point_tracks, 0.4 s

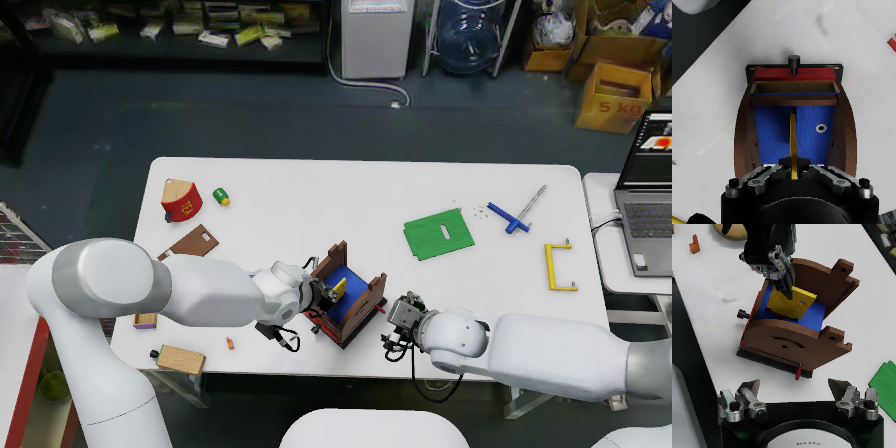R 115 196 1183, -26 4 97, 43 -89 15, 77. L -4 151 1251, 37 8 93, -73 -59 34, 6. Camera 1338, -2 -46 -89
0: (413.3, 325.7, 1.067)
1: (381.1, 339.3, 1.175)
2: (400.6, 296.8, 1.190)
10: (312.1, 294.2, 1.140)
11: (329.9, 288.7, 1.256)
12: (338.4, 296.1, 1.247)

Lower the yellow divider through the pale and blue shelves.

0: (413.3, 325.7, 1.067)
1: (381.0, 339.5, 1.175)
2: (400.7, 296.7, 1.190)
10: (312.2, 295.6, 1.149)
11: (330.6, 290.9, 1.264)
12: (337.2, 296.5, 1.257)
